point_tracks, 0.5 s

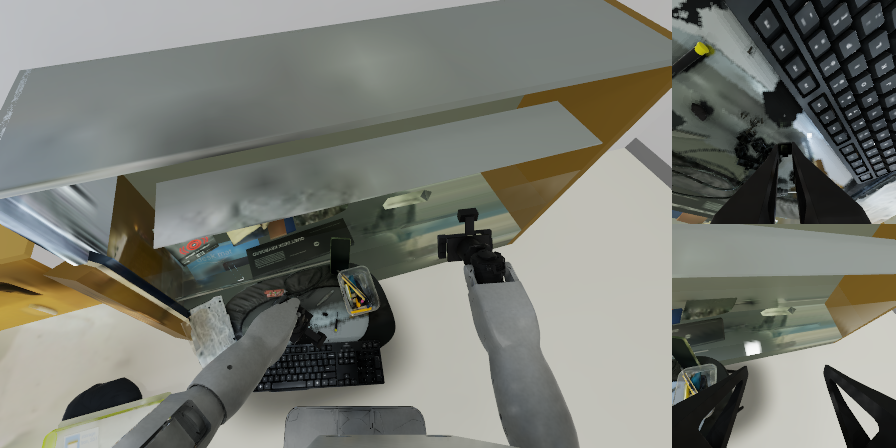R 342 35 853, 6 -31 95, 99 -11 -10, 89. L -126 358 1018, 0 53 85, -53 72 -45, 16. Base. Camera 1088, -1 -53 -85
0: (472.7, 253.6, 0.739)
1: (437.4, 238.4, 0.858)
2: (477.2, 234.4, 0.847)
10: (294.5, 321.1, 0.916)
11: (295.3, 334.9, 1.010)
12: (301.7, 325.5, 1.026)
base: (0.000, 0.000, 0.000)

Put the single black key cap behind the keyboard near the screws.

0: (472.7, 253.6, 0.739)
1: (437.4, 238.4, 0.858)
2: (477.2, 234.3, 0.847)
10: (306.7, 322.0, 0.912)
11: (308.3, 335.4, 1.006)
12: (310.9, 326.6, 1.021)
